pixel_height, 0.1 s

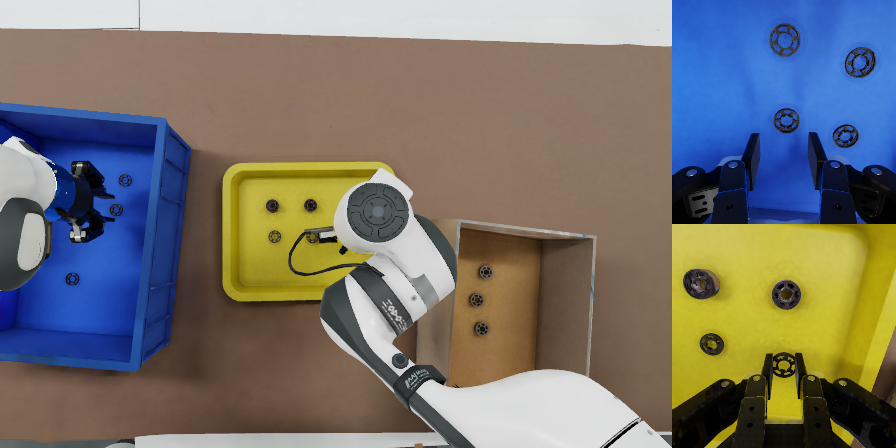R 65 819 45, -1 100 -2, 99 1 13, 23. L -392 811 92, 3 100 -2, -3 2 100, 40. Camera 862, 4 100 8, 100 -4 0

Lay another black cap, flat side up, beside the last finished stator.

R352235041501501500477 L105207048501500503499
